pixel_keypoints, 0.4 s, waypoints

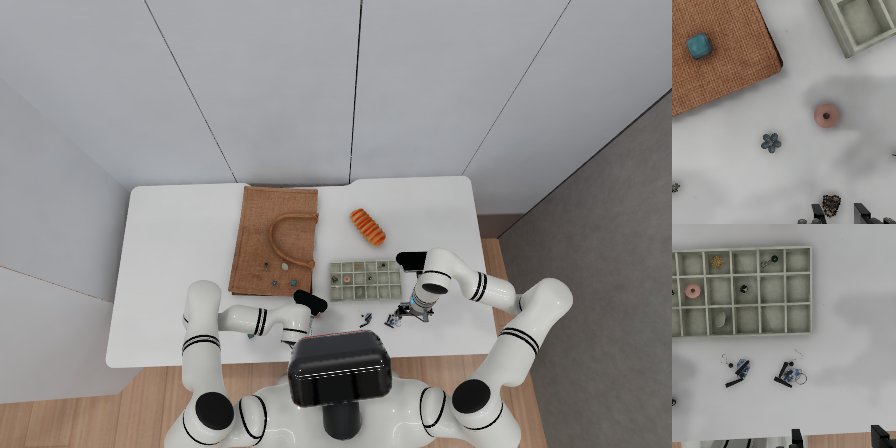R 207 246 1106, 0 45 90, 100 -3 1, 59. L -90 346 1223, 0 34 94, 92 38 -14, 28. Camera 1303, 0 -35 -94

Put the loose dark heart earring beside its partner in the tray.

L468668522477677520465669519
